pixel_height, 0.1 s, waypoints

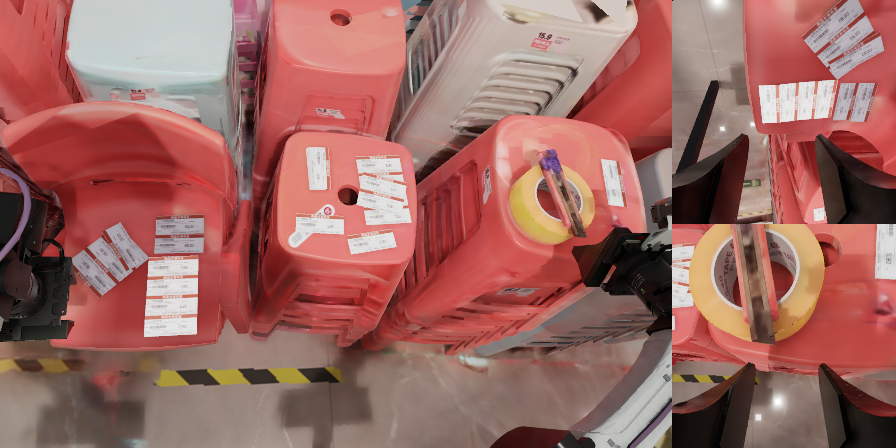R 525 670 244, -7 54 84, 100 4 5, 53. L -264 764 153, -18 98 9, -8 -11 99, 54. Camera 975, 15 92 36, 99 -17 0

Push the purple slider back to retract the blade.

R602259331502495497501 L064303211500500500501
